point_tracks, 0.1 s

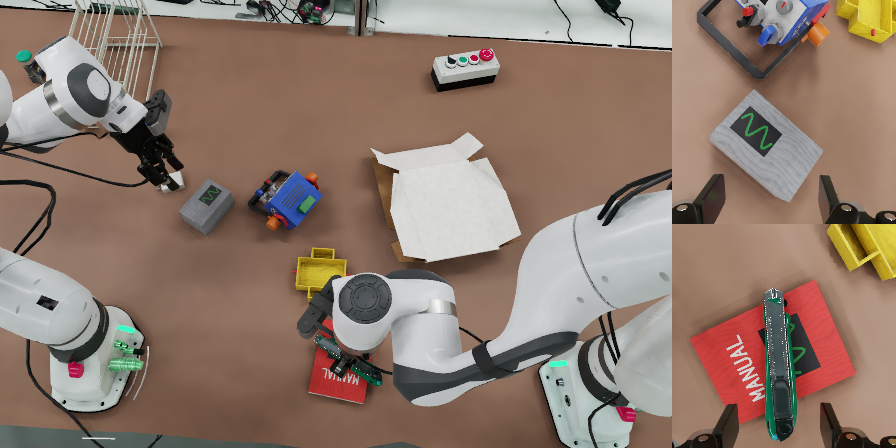R 38 250 963, -1 43 90, 58 -74 35, 61. L -364 -107 1117, 42 60 68, 9 72 -69, 69. Camera 1110, 1 -43 -90
0: (358.5, 337.6, 0.855)
1: (343.8, 368.2, 0.949)
2: (366.8, 334.3, 0.978)
10: (140.1, 139.3, 1.036)
11: (173.8, 190.1, 1.087)
12: (179.2, 164.9, 1.148)

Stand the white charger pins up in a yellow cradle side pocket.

0: (358.4, 337.6, 0.855)
1: (343.7, 368.2, 0.949)
2: (366.9, 334.2, 0.978)
10: (122.6, 141.2, 1.044)
11: (162.2, 188.2, 1.095)
12: (167.2, 162.2, 1.154)
